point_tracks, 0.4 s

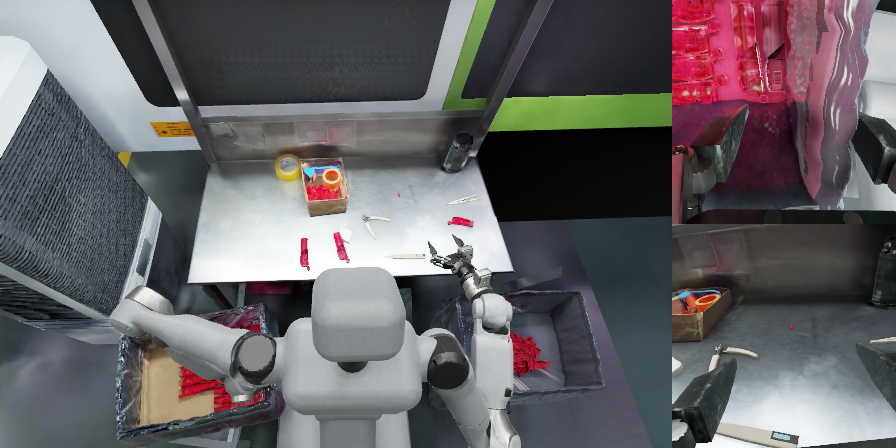R 354 51 1233, -29 -66 70, 95 -26 15, 88. L -265 600 1328, 3 47 88, 99 -15 5, 69. Camera 1262, 0 -50 -86
0: (459.4, 265.0, 1.149)
1: (426.0, 243.3, 1.225)
2: (455.1, 234.7, 1.241)
10: (255.8, 386.0, 1.222)
11: (275.3, 386.5, 1.330)
12: (251.1, 390.7, 1.326)

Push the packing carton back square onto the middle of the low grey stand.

10: (249.7, 394.0, 1.208)
11: (268.6, 395.5, 1.314)
12: (244.6, 398.8, 1.309)
